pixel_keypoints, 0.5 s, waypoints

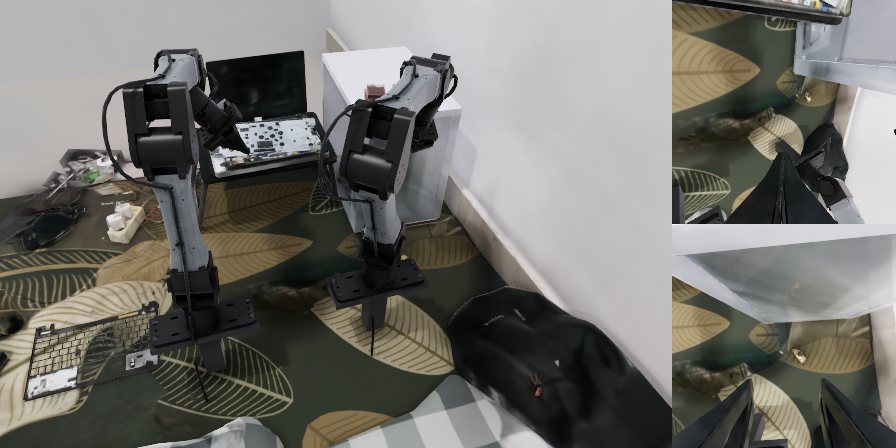R 152 -174 1076, -14 38 91, 98 -9 19, 49. L -208 -171 1065, 54 51 67, 79 -59 -18, 0. Camera 942, 1 -74 -67

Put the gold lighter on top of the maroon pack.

R588457622558495601576482611 L372336500413384500406392500
